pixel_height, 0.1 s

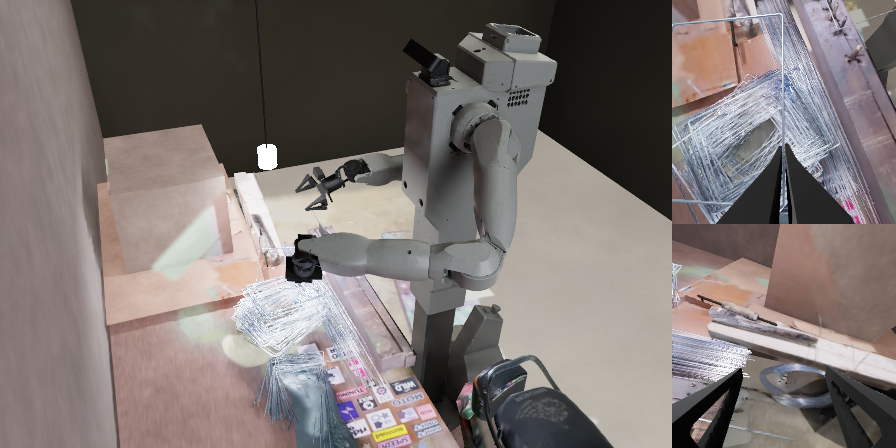R -117 1178 1880, -87 37 -32, -43 -27 86, 89. L -95 1139 1386, -7 85 52, 100 7 4, 4. Camera 1318, 0 56 83, 100 0 0

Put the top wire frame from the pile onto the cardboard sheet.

L292274179500495500496
